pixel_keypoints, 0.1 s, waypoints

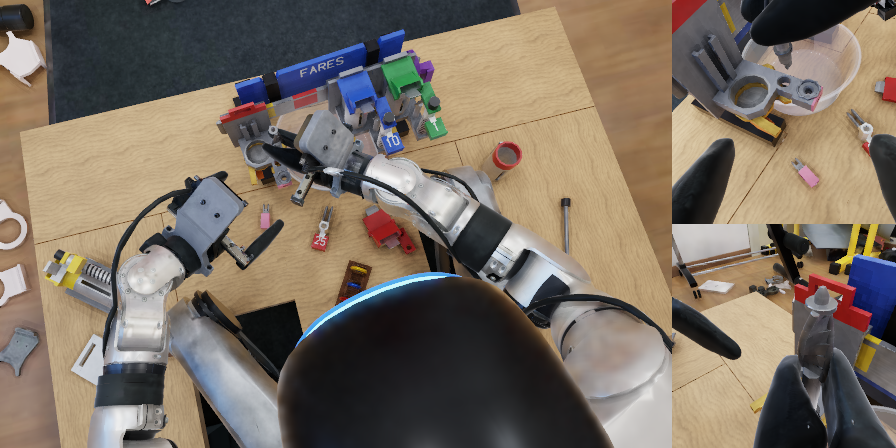R -76 -100 638, -88 -35 32, 43 -88 22, 10. L -115 -26 658, 53 -54 65, 72 69 -1, 84. Camera 942, 0 -22 -97

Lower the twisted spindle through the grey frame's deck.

R522426497432392497439372493 L342552501440511500379425499
